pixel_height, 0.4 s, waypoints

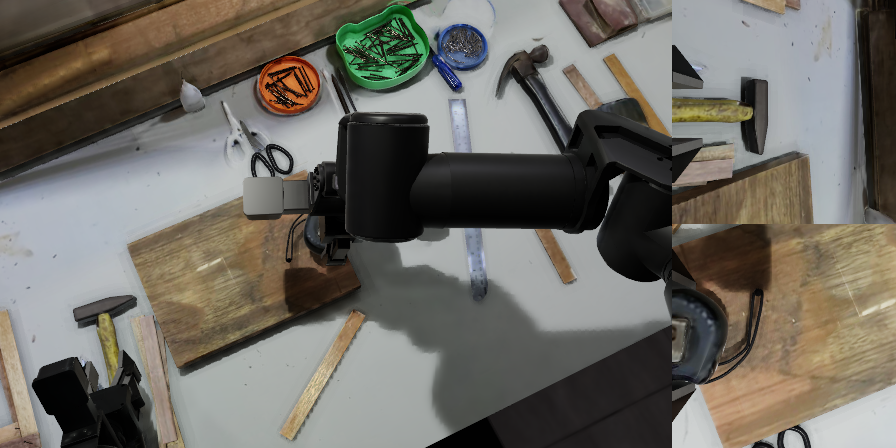R -9 906 251, -17 99 -1, -6 0 100, 68. L -304 914 62, -23 71 67, 95 0 32, 38. Camera 968, 0 96 28, 100 0 0

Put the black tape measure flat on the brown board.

R313254061500499500482 L108369055499501500499
